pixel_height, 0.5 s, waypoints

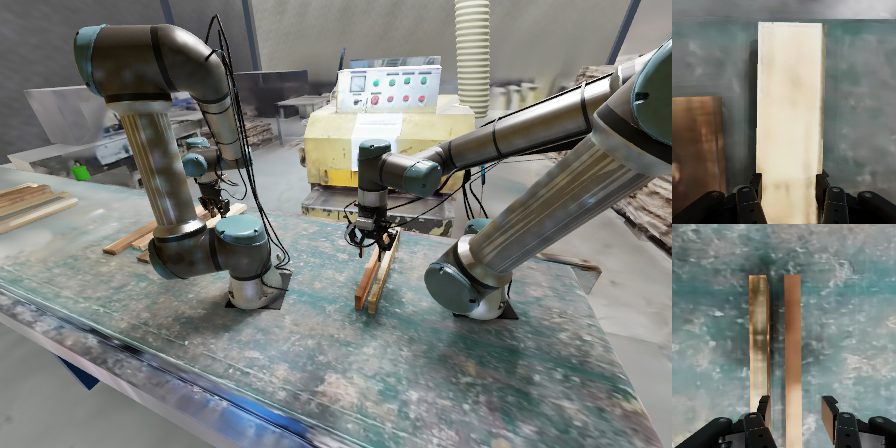R 83 483 627, 0 100 0, -93 0 37, 50. L -503 538 975, 1 100 -1, 92 -1 -38, 49. Camera 571, -2 51 86, 100 4 0

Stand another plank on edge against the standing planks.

R356238118507501518501 L248203102487502470460
